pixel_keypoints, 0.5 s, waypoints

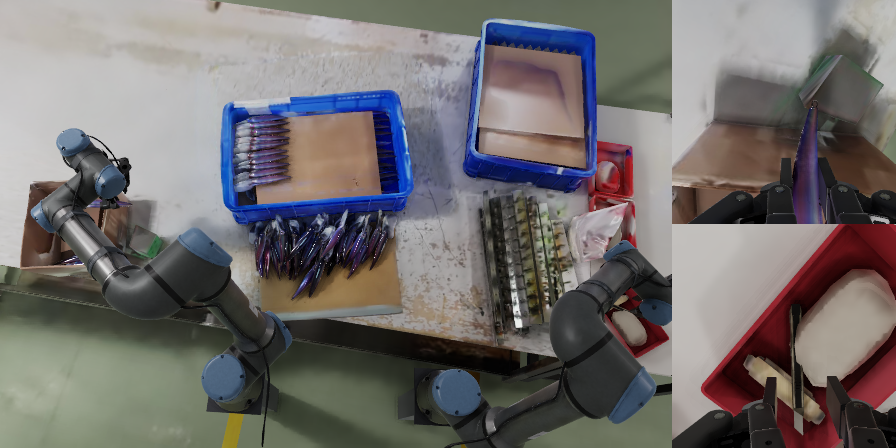R 907 244 1561, -1 38 93, -37 86 -35, 35. L -667 -64 1558, -3 46 89, 22 87 -44, 19. Camera 1629, 0 -38 -93

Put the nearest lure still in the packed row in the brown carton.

R821606500799610499797631502 L212486458231519463230511458
